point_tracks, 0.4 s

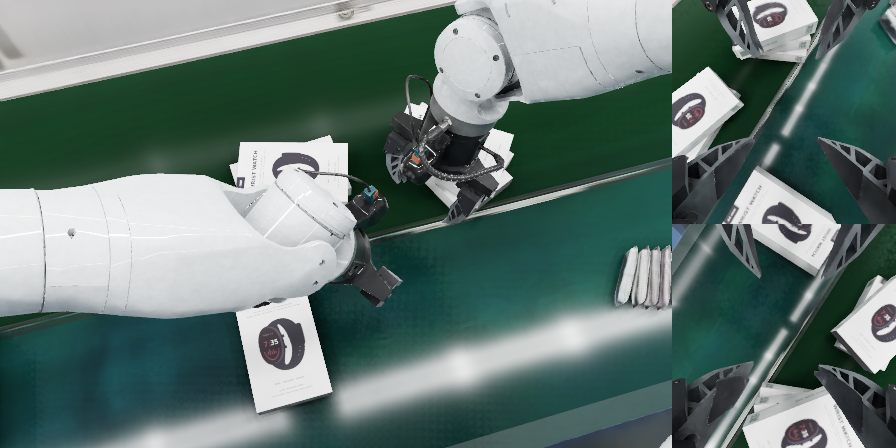R 119 -39 768, -15 55 82, -73 -63 29, 79. L 28 43 739, 28 13 95, 71 64 -29, 78. Camera 787, 0 -42 -91
0: (455.2, 132.5, 0.670)
1: (455.6, 217.5, 0.754)
2: (398.0, 171.8, 0.782)
10: (330.7, 250.0, 0.624)
11: (386.3, 284.0, 0.724)
12: (330.4, 233.3, 0.753)

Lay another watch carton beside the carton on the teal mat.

0: (489.4, 69.4, 0.709)
1: (496.6, 149.4, 0.800)
2: (431.7, 119.9, 0.820)
10: (394.5, 196.2, 0.657)
11: (439.7, 217.8, 0.763)
12: (373.4, 184.8, 0.784)
